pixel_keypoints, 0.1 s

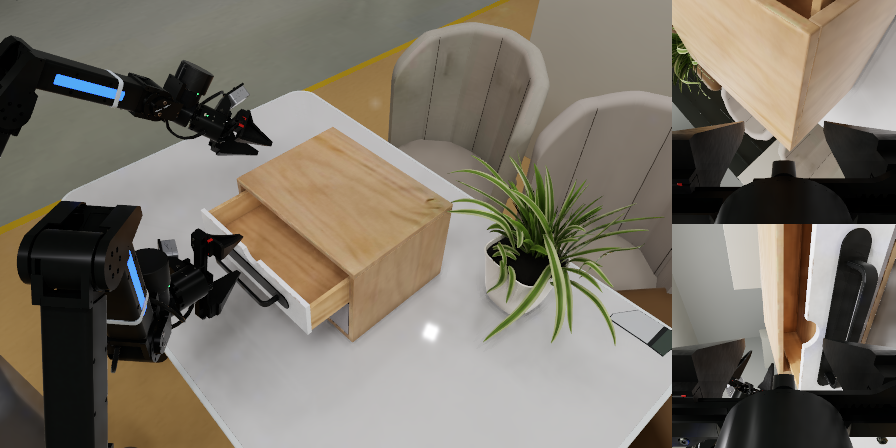R -172 57 978, 60 -40 70, -15 80 58, 80. L -157 -157 1170, 83 36 41, -49 13 86, 75. Camera 956, -1 -71 -71

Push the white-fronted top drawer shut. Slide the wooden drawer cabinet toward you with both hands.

R345603506400521508398584504 L373354509419401505435384510
